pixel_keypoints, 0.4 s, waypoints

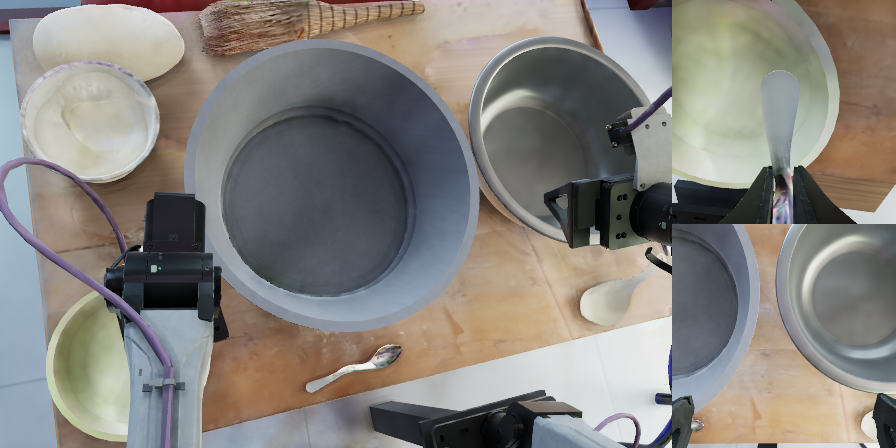R 281 -34 659, -30 -23 92, 95 -17 27, 90. L -190 133 696, -24 34 91, 91 -25 33, 9. Camera 854, 23 -24 -94

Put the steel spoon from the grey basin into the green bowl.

L324647565336654558321662564
